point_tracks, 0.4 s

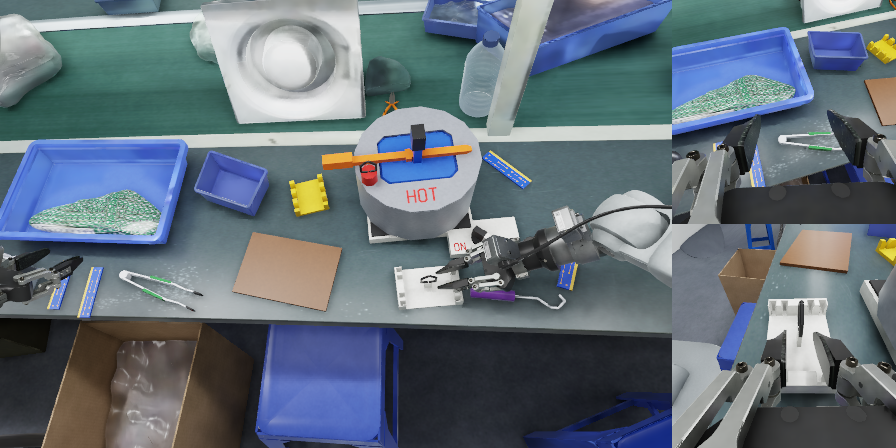R 189 98 835, -80 32 51, -6 -89 46, 27. L -445 54 763, 29 -33 90, 95 18 -24, 60. Camera 850, -12 -44 -89
0: (509.4, 260.7, 0.773)
1: (444.8, 292.1, 0.824)
2: (440.5, 267.0, 0.845)
10: (-8.5, 290.9, 0.655)
11: (81.9, 262.0, 0.753)
12: (41.7, 252.4, 0.772)

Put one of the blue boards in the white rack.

0: (517.7, 258.9, 0.766)
1: (452.1, 290.7, 0.817)
2: (447.5, 264.8, 0.839)
10: (-14.4, 303.9, 0.692)
11: (70.8, 276.3, 0.795)
12: (31.6, 269.9, 0.812)
